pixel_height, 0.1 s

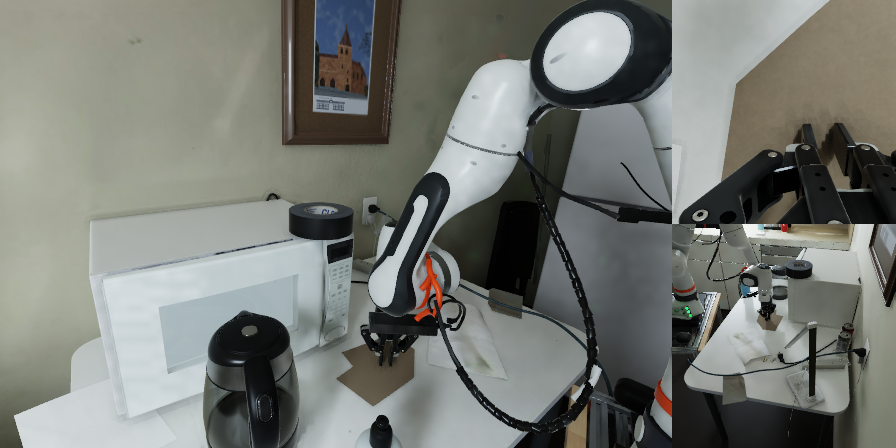R 139 535 648, -2 100 2, -100 -2 2, 20. Camera 551, 1 30 95, 100 -4 0

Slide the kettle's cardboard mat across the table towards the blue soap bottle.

R386374000498501498499
